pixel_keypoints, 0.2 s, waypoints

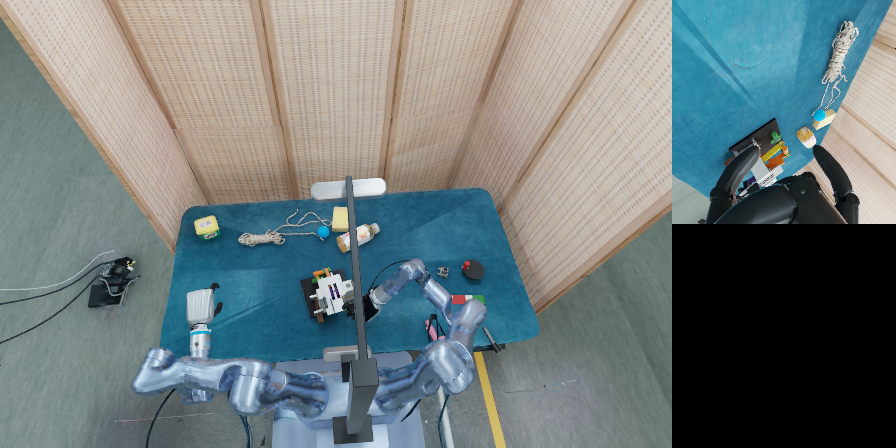R 20 296 1351, -97 -19 11, 0 51 86, 2, tips -25 101 101, -48 105 127, -52 87 95, -55 85 65, -70 83 53. L -388 239 1279, 47 -10 88, -13 -99 -4, 47, tips 24 96 122, 45 130 140, 38 76 82, 48 74 63, 62 70 51. Camera 1406, -1 -54 -84

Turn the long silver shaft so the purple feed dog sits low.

R539637501506624504506627497t500500500i500500500 L355623500382591500385624500t500500500i500499500l500500500
